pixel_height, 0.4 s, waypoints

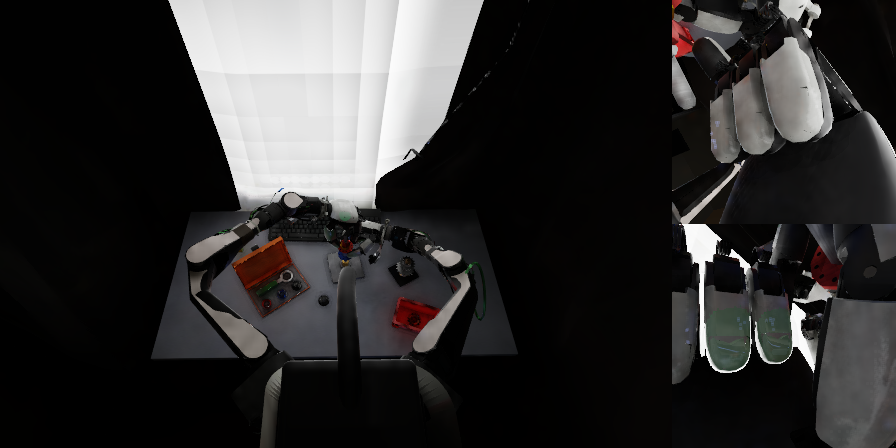R 34 1044 584, -74 -19 -65, 66 1 -75, 21, tips 38 93 75, 40 49 82, 18 74 8, 34 71 -5, 48 69 -18. L 32 976 581, 27 74 -61, 93 -3 38, 43, tips 28 -104 90, 32 -38 97, 16 -73 20, 28 -76 2, 48 -71 -4. Camera 1170, 0 83 55, 100 0 0

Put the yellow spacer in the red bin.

R346250128500500502486t501500500i500500500 L345244172500499500506t500500500i500499500
